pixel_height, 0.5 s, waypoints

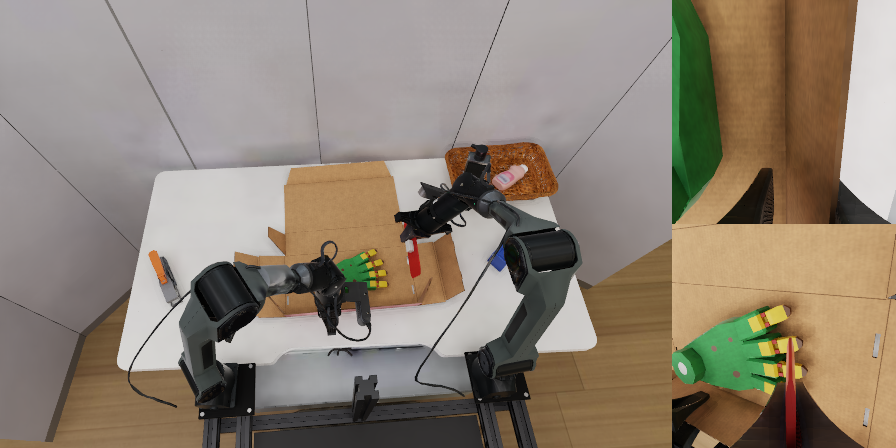R 153 922 470, -52 85 -7, 85 53 7, 2. L -41 1005 311, -2 100 -1, 10 -1 -99, 23. Camera 1051, -2 88 48, 100 2 0

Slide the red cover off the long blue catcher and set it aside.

R383245115498499510498 L330308050500502500501
